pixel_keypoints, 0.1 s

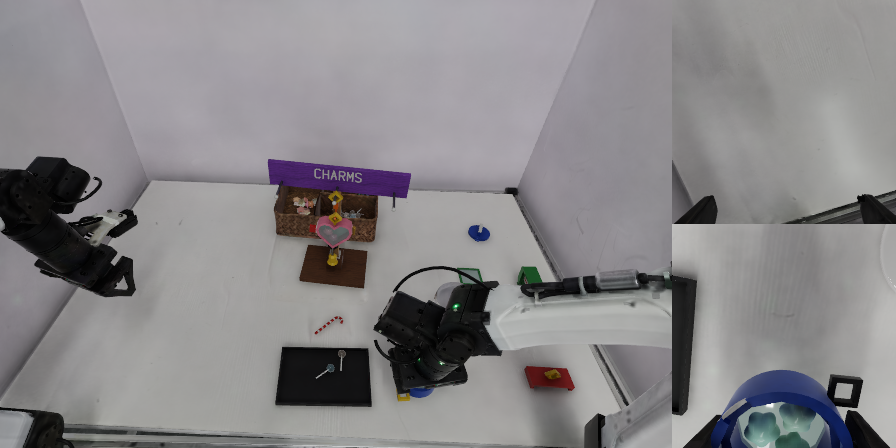R 142 262 664, -5 56 83, 99 -10 13, 68. L -390 98 647, 7 56 83, 94 25 -25, 84. Camera 691, 2 -74 -67

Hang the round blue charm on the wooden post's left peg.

R604706481563739483604728482 L230533497304598496255571502
